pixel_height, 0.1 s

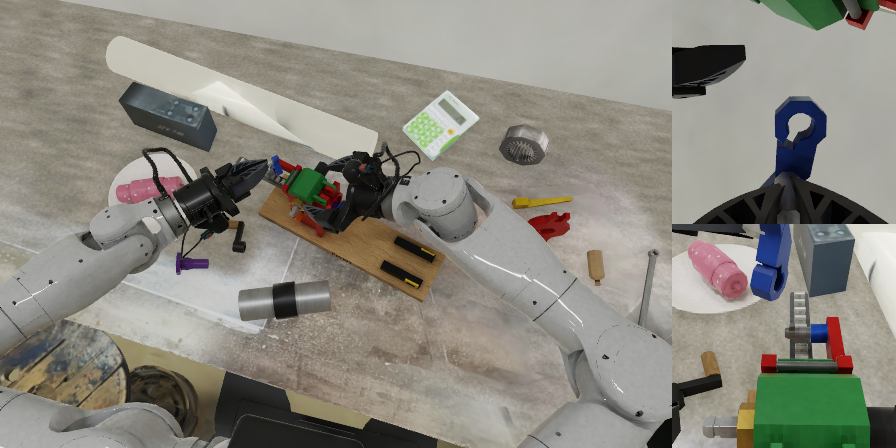R -21 767 391, -75 52 40, 47 0 88, 89. L -131 729 420, 83 4 55, -52 43 74, 11. Camera 965, 0 92 39, 100 0 0

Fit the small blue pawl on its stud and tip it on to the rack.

R324190198500500500501 L256175195497476494489
